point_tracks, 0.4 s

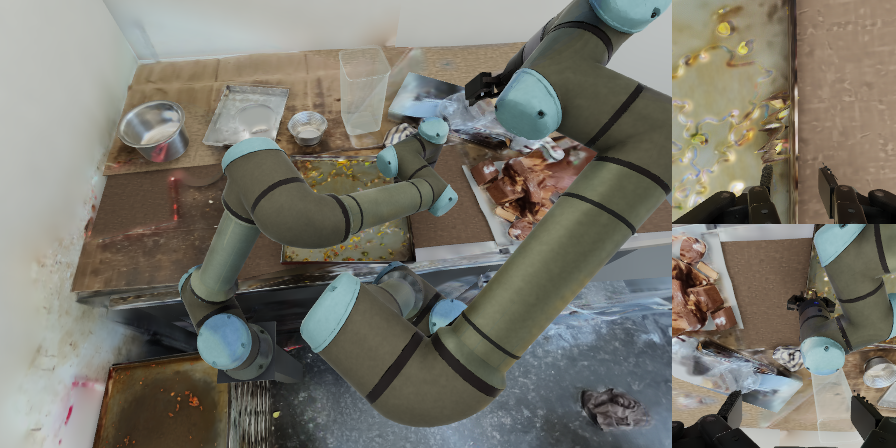R 312 -246 656, 0 -1 100, -100 6 0, 88. L 252 -97 1118, 2 47 89, 100 -1 -1, 40. Camera 1321, -2 -46 -89
0: (528.2, 73.4, 0.536)
1: (519.8, 98.6, 0.656)
2: (465.9, 101.7, 0.656)
10: (417.7, 174.3, 1.012)
11: (419.4, 195.4, 1.117)
12: (401.6, 195.6, 1.118)

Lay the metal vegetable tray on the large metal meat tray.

0: (528.1, 73.4, 0.536)
1: (519.8, 98.7, 0.657)
2: (465.8, 101.8, 0.656)
10: (416.3, 178.2, 1.030)
11: (418.1, 198.6, 1.136)
12: (400.8, 198.8, 1.137)
